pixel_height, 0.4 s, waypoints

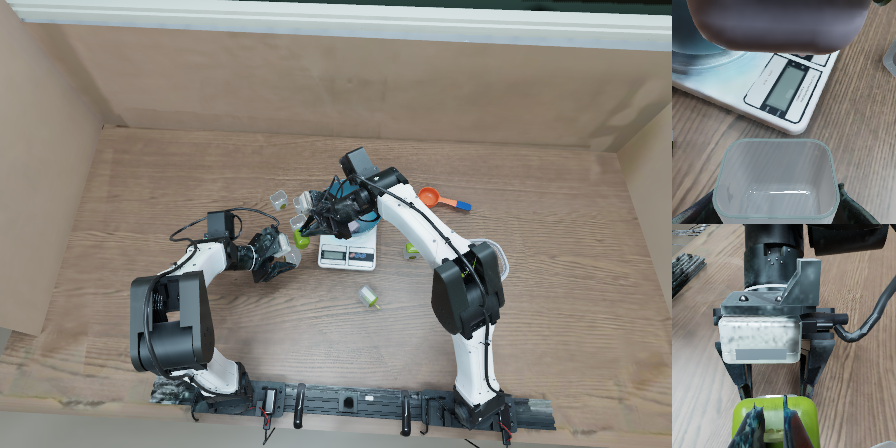R -71 728 356, -84 48 -26, -30 0 96, 10. L -122 843 340, 77 59 24, 31 -2 -95, 44. Camera 928, 0 89 46, 100 0 0

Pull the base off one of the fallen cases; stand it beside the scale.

R305231204501500501490 L288258086502497499456
